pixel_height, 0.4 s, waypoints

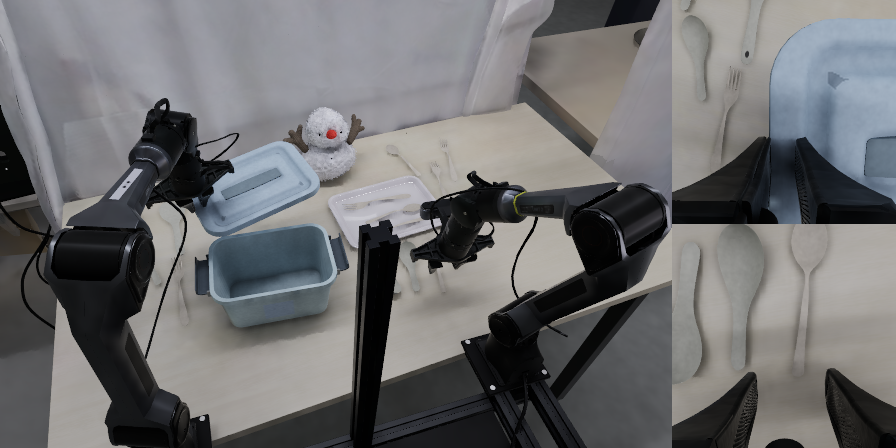R 218 760 610, -4 98 21, 98 0 22, 44. L -270 620 650, -10 95 28, 85 -6 52, 17. Camera 838, 0 72 69, 100 0 0

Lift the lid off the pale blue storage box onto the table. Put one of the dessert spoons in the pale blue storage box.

R446267069501510501501 L192195149499490499483
